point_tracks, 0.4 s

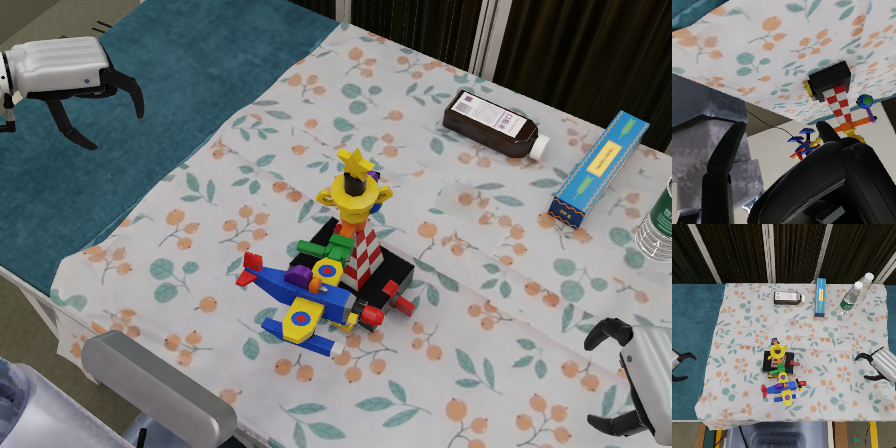R 258 155 689, -59 21 78, 8 -95 32, 62, tips -36 54 130, -37 134 138, -33 84 80, -50 84 71, -68 90 65. L -282 -125 886, 55 79 25, 80 -59 9, 62, tips 47 50 130, 50 130 139, 39 83 79, 54 84 68, 70 91 59. Camera 822, 0 -57 -82
0: (717.6, 374.2, 0.596)
1: (596.4, 422.0, 0.676)
2: (593.0, 338.2, 0.702)
3: (-0.036, 0.054, 0.130)
4: (-0.037, 0.134, 0.138)
5: (-0.033, 0.084, 0.080)
6: (-0.050, 0.084, 0.071)
7: (-0.068, 0.090, 0.065)
10: (54.1, 46.0, 0.856)
11: (142.2, 108.0, 0.890)
12: (88.7, 145.0, 0.882)
13: (0.047, 0.050, 0.130)
14: (0.050, 0.130, 0.139)
15: (0.039, 0.083, 0.079)
16: (0.054, 0.084, 0.068)
17: (0.070, 0.091, 0.059)

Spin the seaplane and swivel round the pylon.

0: (718.8, 377.2, 0.595)
1: (597.6, 429.3, 0.674)
2: (593.7, 337.2, 0.703)
3: (-0.036, 0.055, 0.130)
4: (-0.037, 0.133, 0.138)
10: (54.1, 45.8, 0.856)
11: (144.5, 106.2, 0.890)
12: (86.3, 146.5, 0.882)
15: (0.039, 0.083, 0.080)
